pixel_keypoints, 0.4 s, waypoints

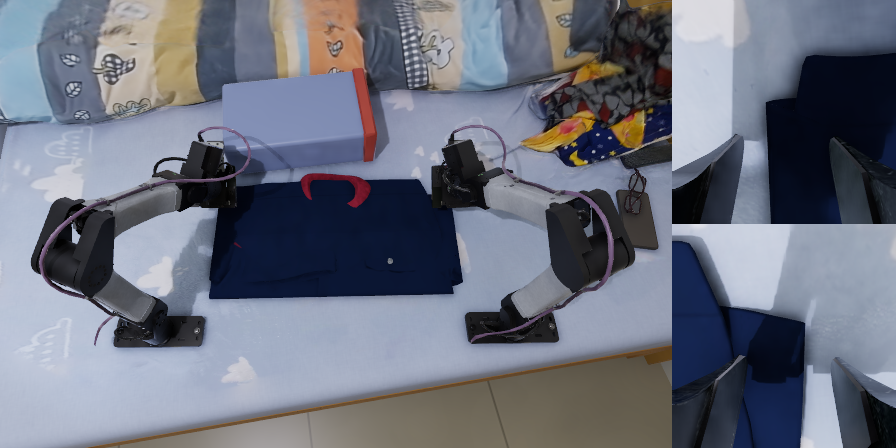R 288 -63 1076, 2 -12 99, 100 -4 -2, 59. L -297 -65 1086, 1 -14 99, 100 1 -1, 59. Camera 983, -2 -44 -90

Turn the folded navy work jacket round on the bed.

R625474513604471511618470513 L372476515393473514378472514
